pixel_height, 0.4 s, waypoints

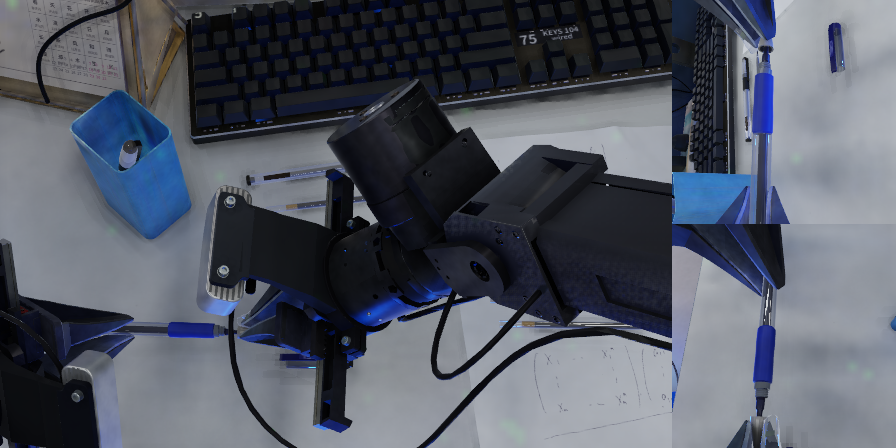R -87 613 293, -74 67 3, 4 0 100, 7. L -186 617 295, 69 47 56, -3 78 -62, 9. Camera 715, -5 85 52, 100 6 0

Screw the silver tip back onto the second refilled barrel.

R244328102500500500493 L115332098500500500491
